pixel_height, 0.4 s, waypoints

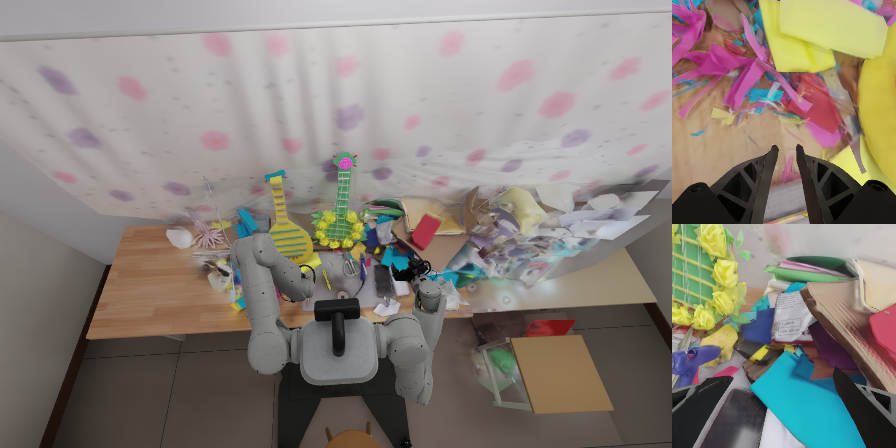R 275 1200 489, -24 57 79, 95 -3 32, 82. L -229 1321 422, -27 90 35, 9 -33 94, 20. Camera 1374, -1 87 49, 100 2 0

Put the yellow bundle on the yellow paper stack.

L306280057508553520501
